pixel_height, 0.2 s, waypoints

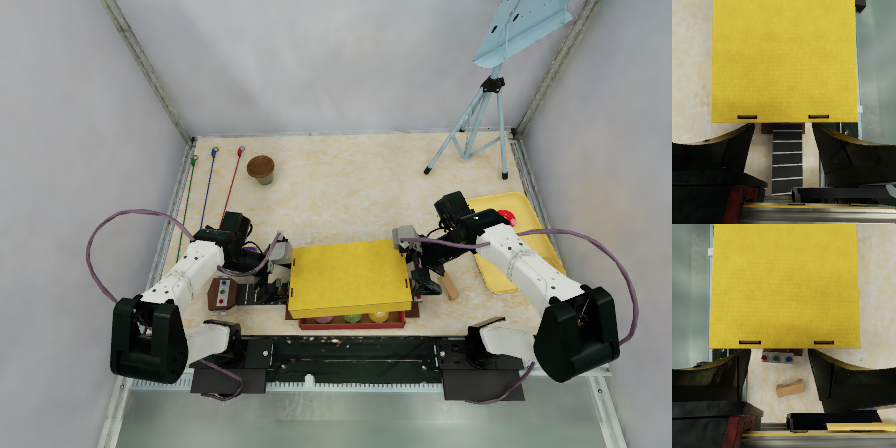R 146 832 325, -73 68 -12, -1 16 99, 89. L -157 856 324, 83 55 -7, 2 -16 -99, 90. Camera 960, -4 87 50, 100 4 0

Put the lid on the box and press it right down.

R407278122501499506501 L290284099501501493501
